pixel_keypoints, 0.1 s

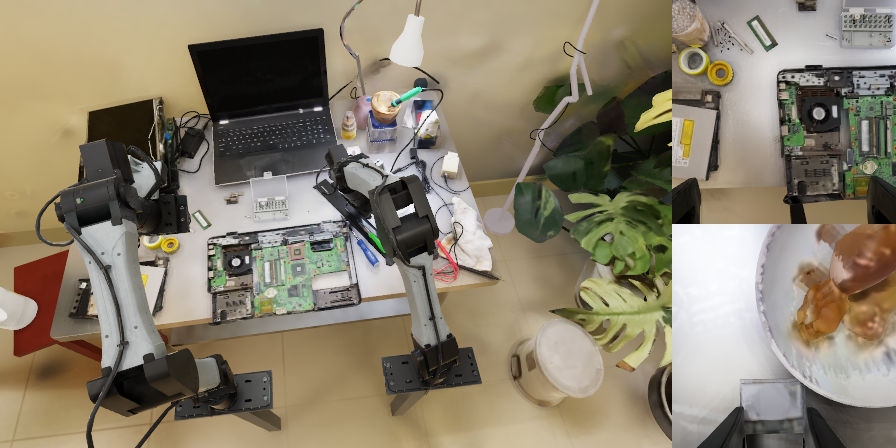R 95 -50 1142, 35 25 90, 65 63 -42, 28. L -325 -7 778, -3 7 100, 99 -11 4, 79. Camera 972, -2 -51 -86

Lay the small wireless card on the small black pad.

R518441453524452458535466463 L302485500356490500306499500
